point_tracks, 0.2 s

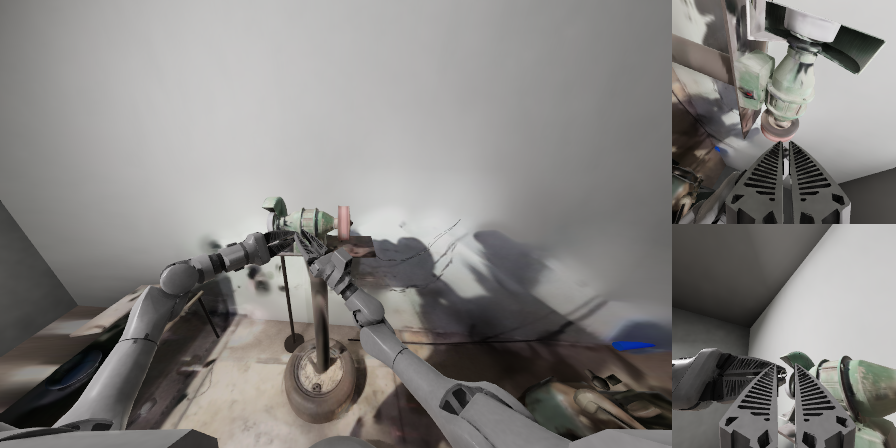R -124 42 692, -66 -66 36, 65 -25 72, 27. L -154 42 701, 69 -26 67, -22 -96 -15, 10. Base. Camera 490, 0 -91 -41
0: (322.6, 260.2, 0.648)
1: (296.1, 237.7, 0.675)
2: (306.3, 233.8, 0.709)
10: (262.1, 247.0, 0.620)
11: (292.5, 231.8, 0.698)
12: (294.6, 239.6, 0.703)
base: (0.000, 0.000, 0.000)

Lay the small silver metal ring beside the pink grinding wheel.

0: (321.9, 260.0, 0.651)
1: (295.3, 237.7, 0.676)
2: (306.0, 233.7, 0.712)
10: (262.0, 247.1, 0.620)
11: (292.5, 232.3, 0.699)
12: (294.4, 239.4, 0.703)
base: (0.000, 0.000, -0.001)
